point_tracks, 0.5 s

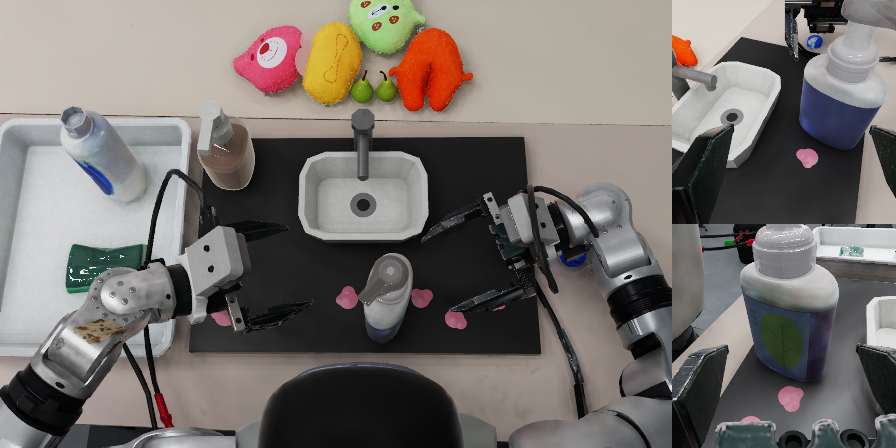R 116 50 778, -91 39 15, -33 -88 34, 76. L -46 42 736, 89 -18 42, 32 89 -32, 75. Camera 849, -4 -33 -94
0: (552.8, 226.9, 0.760)
1: (462.5, 313.3, 0.761)
2: (428.3, 231.2, 0.794)
10: (171.9, 292.1, 0.686)
11: (304.4, 310.0, 0.721)
12: (275.6, 224.2, 0.751)

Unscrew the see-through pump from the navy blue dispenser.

0: (551.7, 224.8, 0.759)
1: (461.4, 311.5, 0.760)
2: (426.9, 229.0, 0.792)
10: (228.3, 317.6, 0.669)
11: (360.4, 339.3, 0.703)
12: (331.5, 250.8, 0.735)
